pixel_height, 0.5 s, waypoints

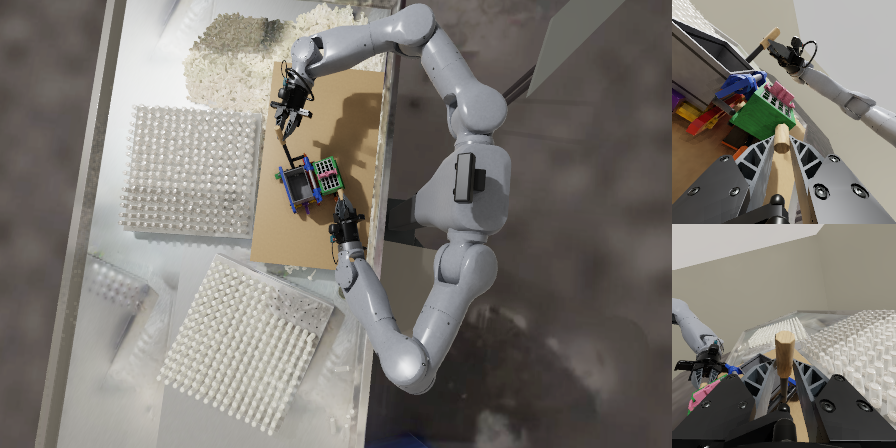R -166 924 330, -36 14 -92, -87 32 38, 18. L 24 995 153, -15 18 97, 66 -71 23, 17. Camera 1167, 0 100 7, 100 0 0

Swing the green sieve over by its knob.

R282137243500500500482 L344197173500500500517
